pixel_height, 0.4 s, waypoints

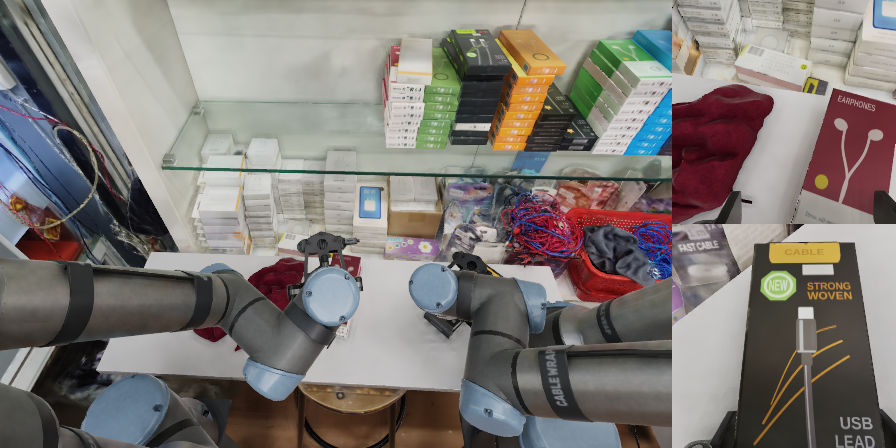R 263 750 403, 39 85 35, 66 0 -75, 88. L -37 673 412, -8 83 55, 99 1 13, 88. Camera 773, -1 75 66, 100 2 0

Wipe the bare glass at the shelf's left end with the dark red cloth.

R456306023 L303271138505435502499
